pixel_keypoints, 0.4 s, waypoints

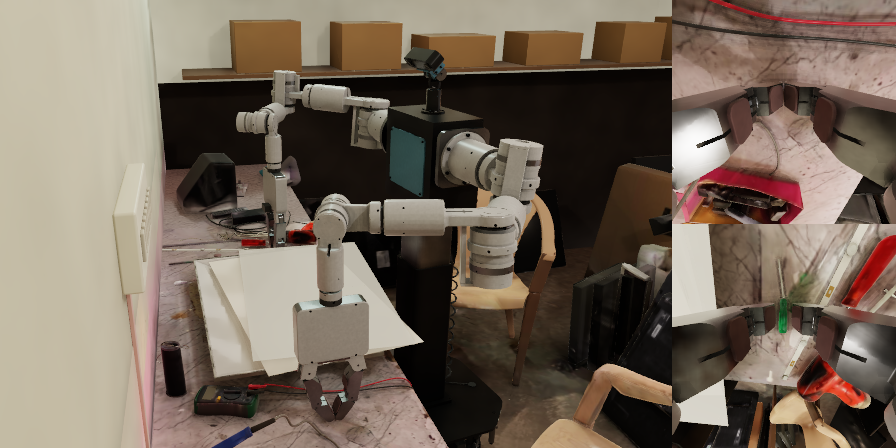R -212 85 2224, -1 94 34, -34 -33 88, 35. L -7 424 1380, 0 94 35, 97 -9 23, 15. Base. Camera 876, 0 -94 -34

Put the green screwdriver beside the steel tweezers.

R440491501444544499439534503 L496716500505784501488788499 B500500500
